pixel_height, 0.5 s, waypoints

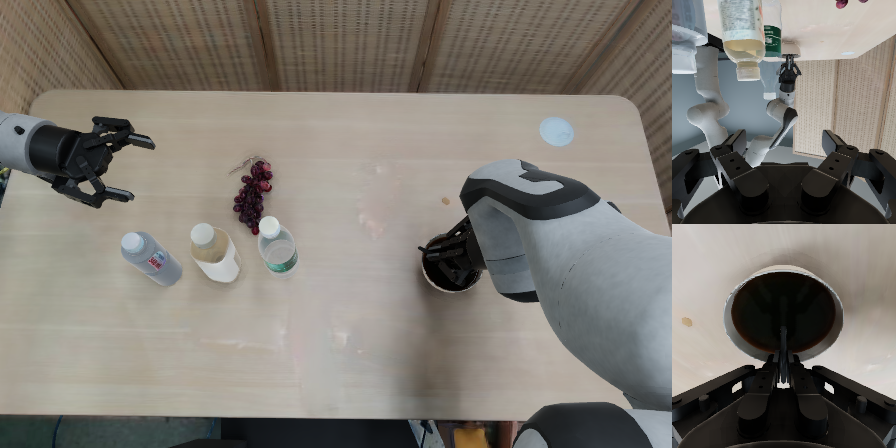R 189 818 248, -49 86 16, -32 0 -95, 7. L -308 645 333, 97 4 -22, 22 0 98, 85. Camera 894, 0 94 35, 100 0 0

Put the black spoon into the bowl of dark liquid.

R438254075500500500514 L139169248500500500501
